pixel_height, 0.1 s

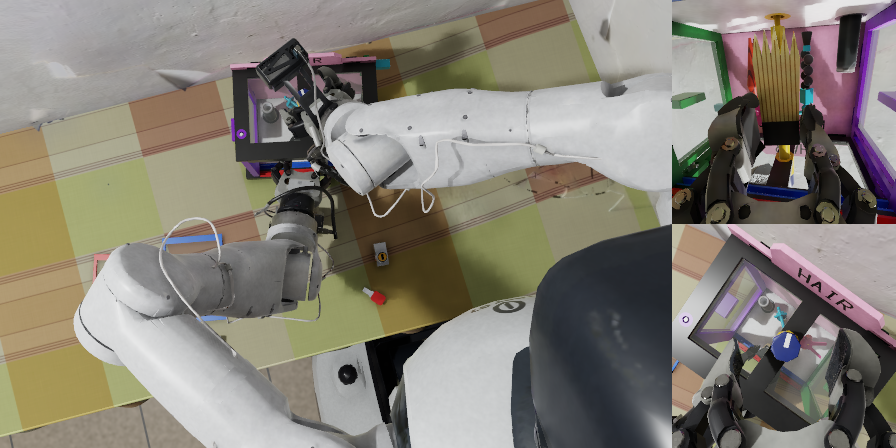R -55 955 279, -41 76 50, 77 0 63, 80. L -62 1076 228, 9 40 91, -99 -4 11, 35. Camera 1185, -1 100 8, 100 1 0

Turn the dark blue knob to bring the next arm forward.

R305097230500500500499 L305145110500500500511
